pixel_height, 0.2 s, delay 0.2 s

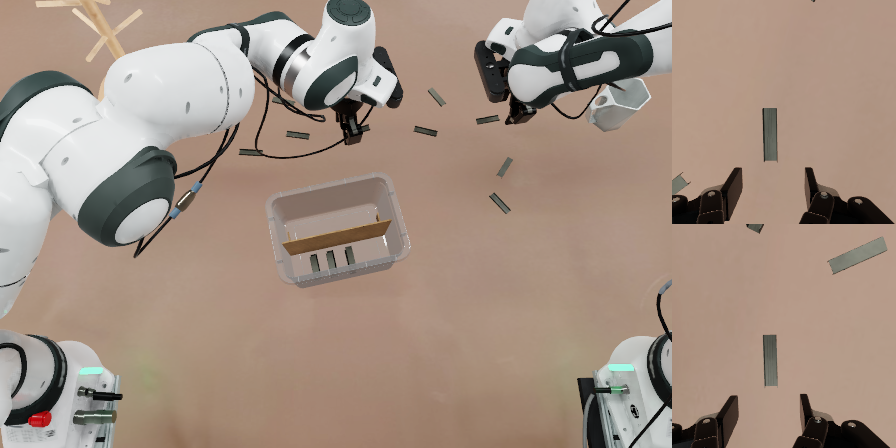R 351 1003 645, 0 100 0, -19 0 98, 55. L 5 1007 601, -1 100 -1, 29 0 -96, 56. Camera 1037, -1 93 36, 100 1 0

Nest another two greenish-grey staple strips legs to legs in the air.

R505112024500500500501 L345130021500500500499
